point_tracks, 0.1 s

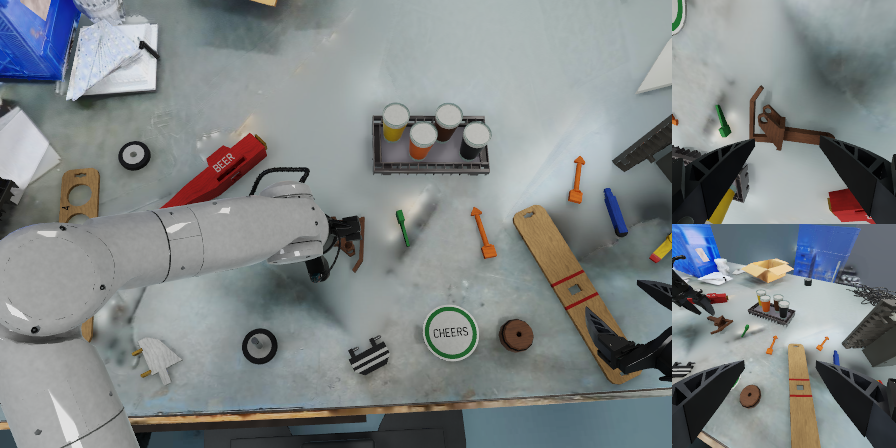R 408 117 789, -34 -49 80, 90 -42 12, 89. L -21 24 993, 16 9 98, -97 18 14, 90. Camera 1026, 0 -34 -94
0: (692.6, 364.2, 0.693)
1: (588.7, 322.7, 0.783)
2: (652.3, 289.4, 0.796)
10: (310.7, 232.2, 0.875)
11: (295.0, 242.9, 1.000)
12: (354.1, 232.1, 0.985)

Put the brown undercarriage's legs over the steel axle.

10: (331.8, 234.9, 0.891)
11: (312.6, 240.8, 1.017)
12: (371.9, 238.5, 1.001)
